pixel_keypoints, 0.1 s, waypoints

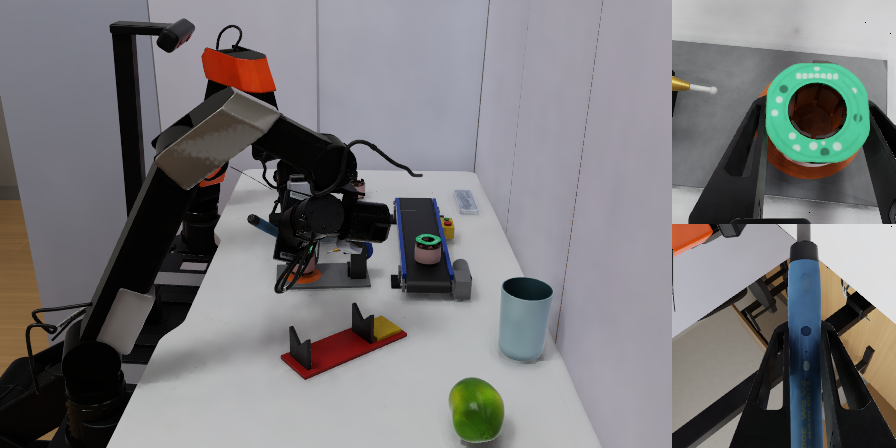R -87 19 1094, -36 16 92, -15 96 -23, 15. L -60 62 1213, 11 86 -49, -99 4 -15, 43. Camera 573, 0 -92 -40

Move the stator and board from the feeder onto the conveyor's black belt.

R470498500447509498445526502 L448461491453547490480540498
